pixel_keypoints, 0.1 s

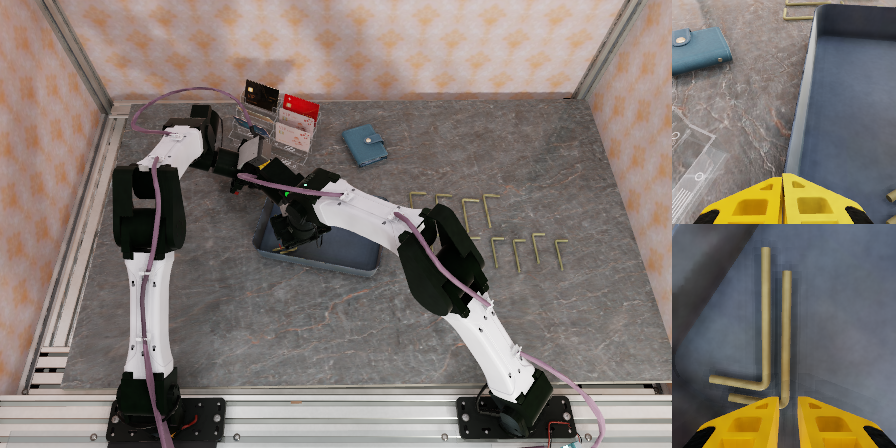R -82 26 1042, -18 29 94, 89 -35 28, 10. L -129 -103 1095, 90 22 38, -1 88 -48, 0. Camera 952, 0 -50 -87

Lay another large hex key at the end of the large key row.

R462488491449513494459507492 L390417517443445513445433513
